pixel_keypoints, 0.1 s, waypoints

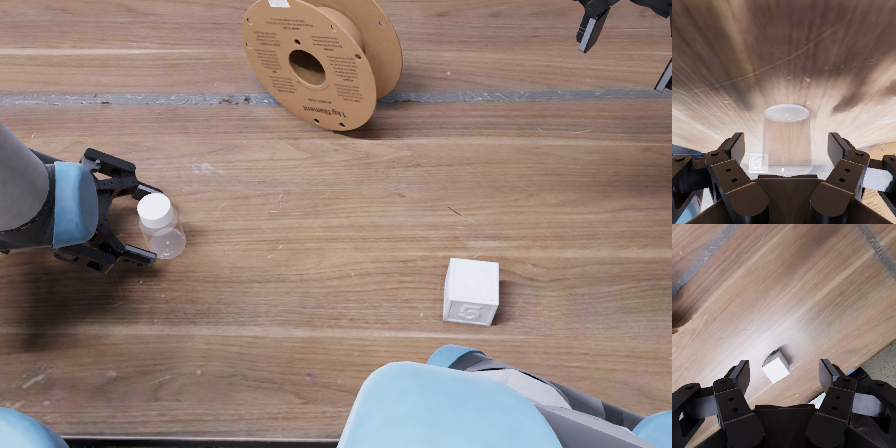R 245 -141 594, -1 55 84, 76 55 -34, 62. L -214 5 826, 82 33 46, 1 -83 56, 74. Camera 722, 0 -56 -83

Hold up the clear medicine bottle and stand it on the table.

R851100500746214501838285499 L218454503326460503314559504
